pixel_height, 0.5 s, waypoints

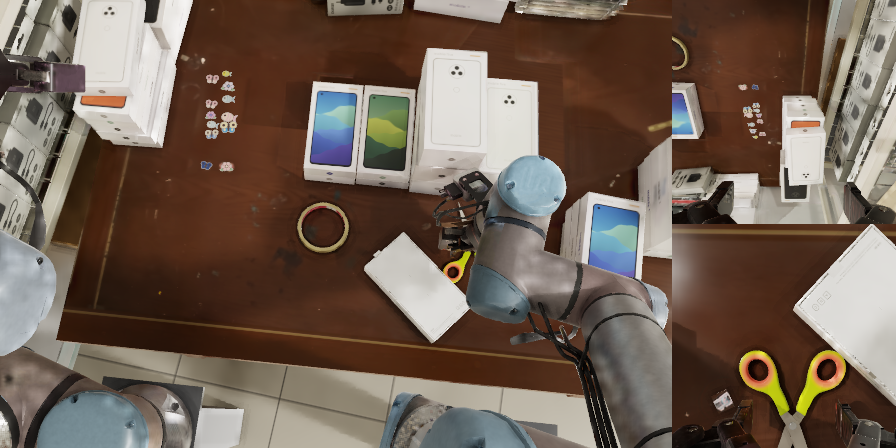R 232 986 256, -1 100 0, -99 -1 10, 70. L -325 582 351, 3 87 50, -99 -2 10, 88. Camera 1015, 0 96 30, 100 0 0

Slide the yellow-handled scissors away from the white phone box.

R474253022500499500499
